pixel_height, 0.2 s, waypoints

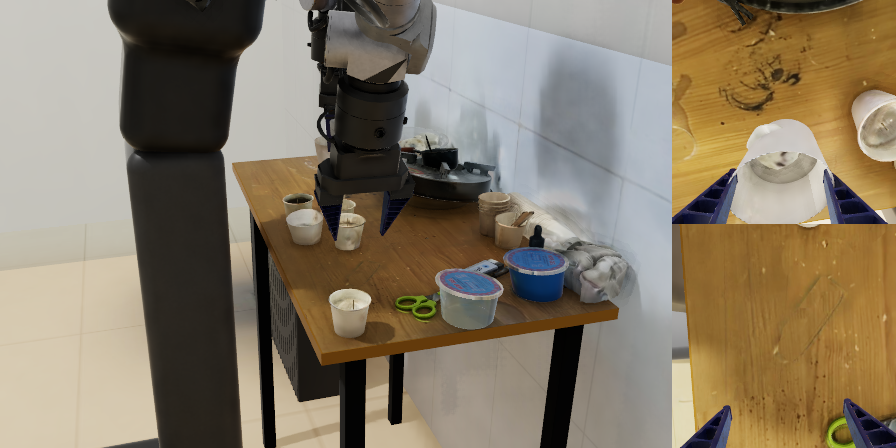R 31 415 969, -10 94 32, 96 1 27, 68. L -10 404 1370, 1 100 0, 1 0 -100, 55. Camera 512, 0 39 92, 100 0 0

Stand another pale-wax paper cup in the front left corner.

R360215098501499499501 L314136106500499501493
